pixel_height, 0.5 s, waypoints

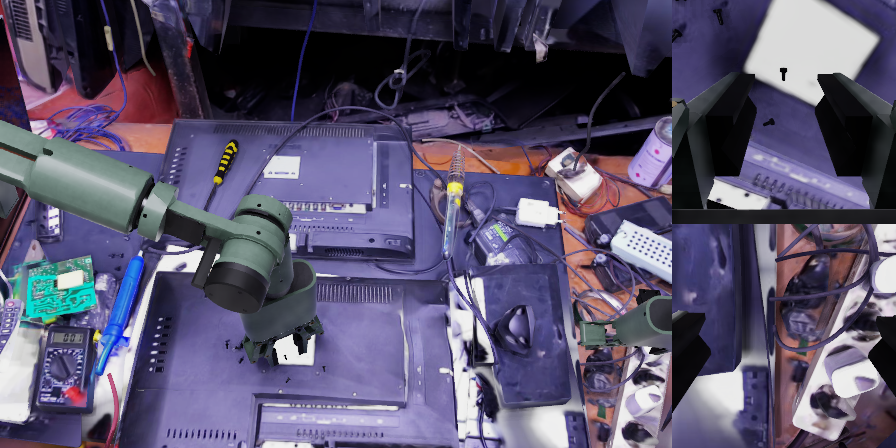R 403 844 366, 1 97 24, 100 1 -8, 75. L -71 852 362, 0 100 0, 91 0 41, 31. Camera 967, 0 83 56, 100 0 0

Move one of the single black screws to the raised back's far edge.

R623344124 L286358091500500500489
